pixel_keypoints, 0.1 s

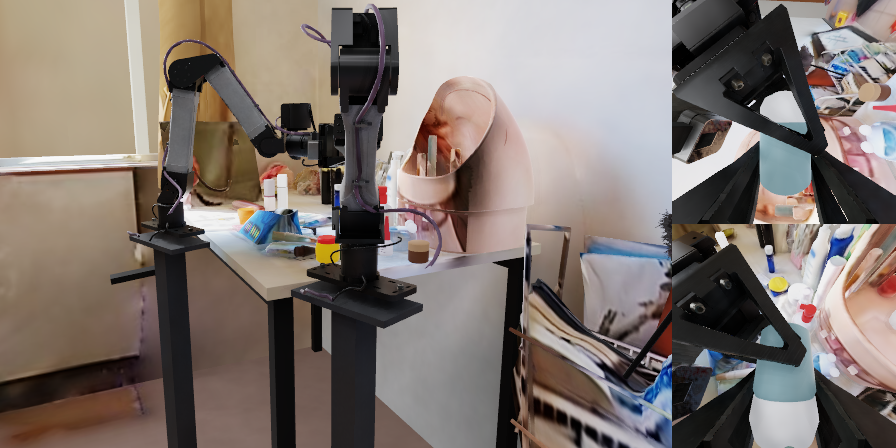R 48 -157 1164, 2 55 84, 100 3 -5, 44. L 49 -174 1182, 81 11 -58, -2 99 17, 43. Camera 305, 0 -98 -20

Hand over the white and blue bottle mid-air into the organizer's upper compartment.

R522335501511393501533393502 L480383500522401499522368501
